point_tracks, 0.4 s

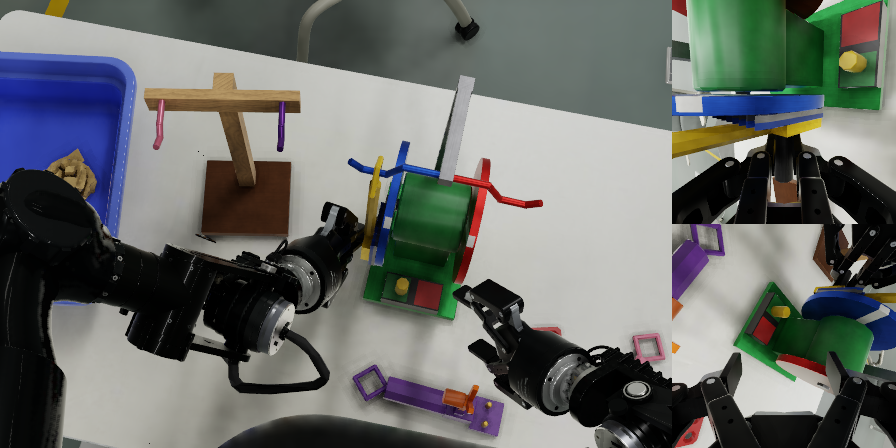R 154 110 922, -46 -30 84, -29 -84 -46, 77. L 23 14 990, 42 -30 86, -17 90 40, 17. Camera 1034, 0 -36 -93
0: (538.4, 364.4, 0.822)
1: (477.2, 350.7, 0.944)
2: (459.4, 285.1, 0.900)
10: (311.3, 269.1, 0.887)
11: (351.4, 248.7, 0.998)
12: (356.8, 221.9, 0.983)

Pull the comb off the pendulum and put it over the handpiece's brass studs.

0: (542.6, 371.6, 0.808)
1: (458.8, 375.0, 0.915)
2: (470.0, 293.4, 0.899)
10: (312.4, 270.3, 0.887)
11: (354.0, 244.0, 0.994)
12: (356.9, 229.6, 0.986)
